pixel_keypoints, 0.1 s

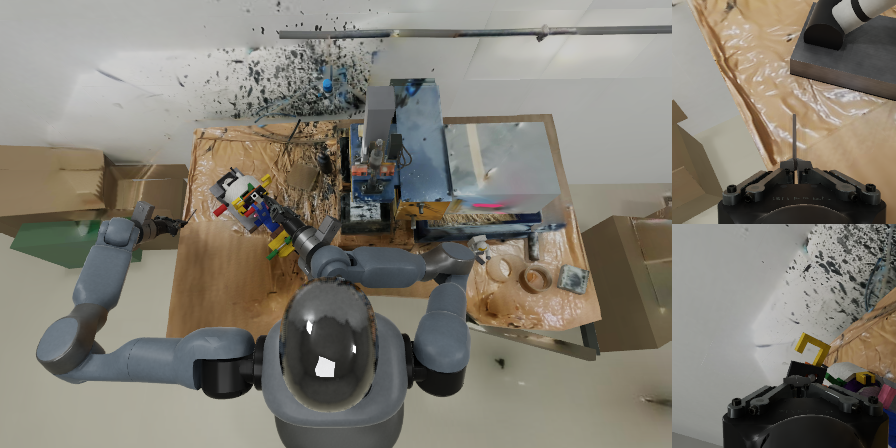R -195 -75 1049, -63 -60 50, 51 17 85, 0. L -533 -5 1343, 25 -11 96, 89 42 -18, 4. Camera 1283, -1 -36 -93

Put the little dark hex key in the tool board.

R454497500427457500431460500 L327504500352499501349497499
